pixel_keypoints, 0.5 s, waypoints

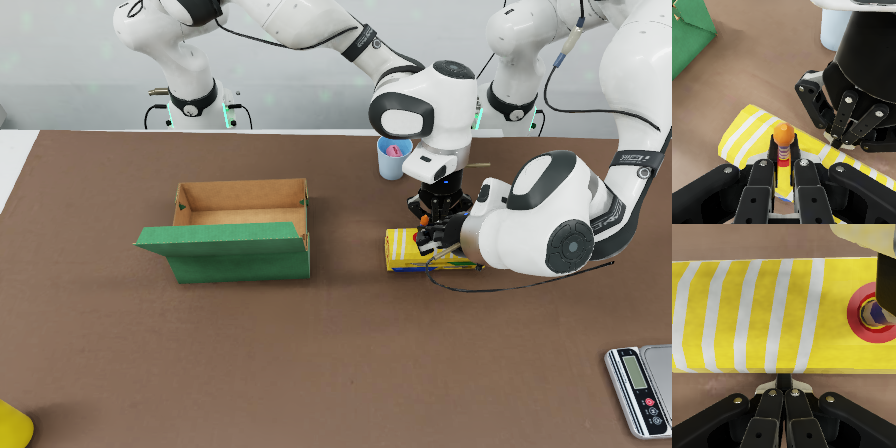R 205 15 1070, 4 79 62, -100 5 1, 0. L 166 11 969, -37 -5 93, 85 -42 31, 11. Camera 896, 0 -59 -81

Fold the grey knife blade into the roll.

R606435497605509497598509497 L627520506595510504586517507
